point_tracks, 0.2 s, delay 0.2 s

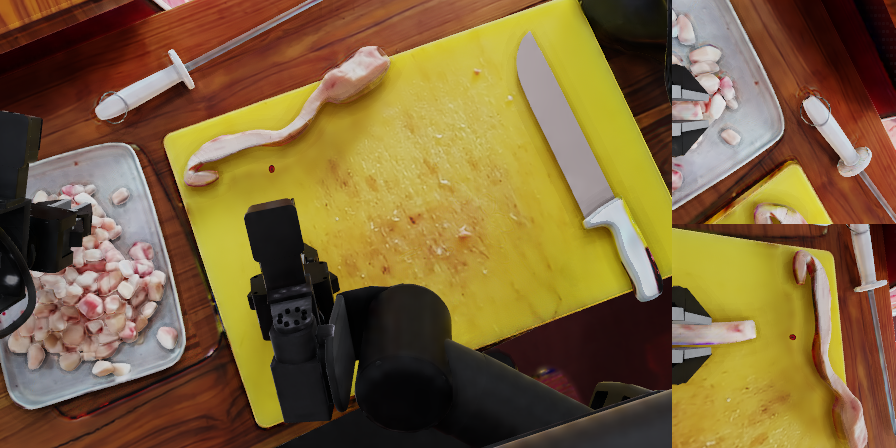R -53 39 809, -12 -39 91, 98 -21 4, 20. L -294 -10 797, 8 -22 97, 98 17 -4, 17. Camera 836, 0 -20 -98
0: (296.3, 311.7, 0.699)
1: (272.1, 262.3, 0.808)
2: (306.4, 254.9, 0.810)
10: (17.0, 241.0, 0.681)
11: (88.4, 217.6, 0.797)
12: (56.4, 211.8, 0.798)

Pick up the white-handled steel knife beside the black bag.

0: (321.5, 308.2, 0.659)
1: (273.6, 259.8, 0.766)
2: (344.7, 243.8, 0.769)
10: (56.6, 257.9, 0.648)
11: (129.5, 229.6, 0.764)
12: (78.9, 224.1, 0.765)
